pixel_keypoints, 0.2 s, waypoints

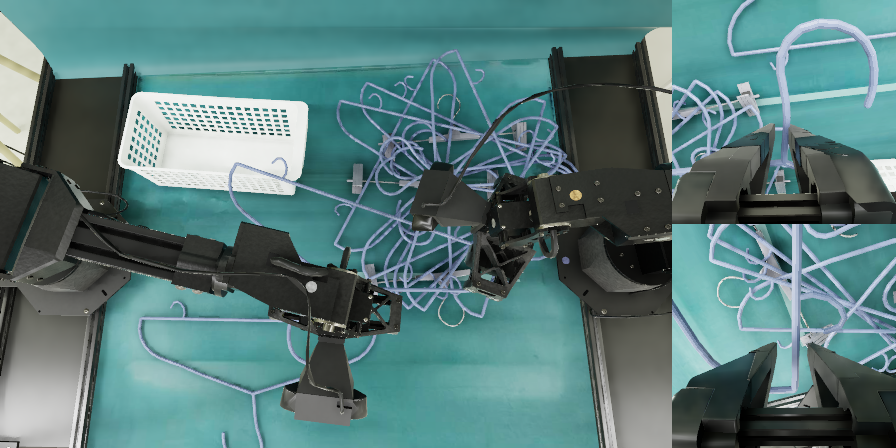R 205 36 622, 1 26 97, 35 -91 24, 17. L -1 116 598, 0 25 97, -99 -11 3, 4. Camera 799, -1 -26 -97

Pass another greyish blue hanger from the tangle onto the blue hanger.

R685498454647553462655511464 L498622515492629512505631512
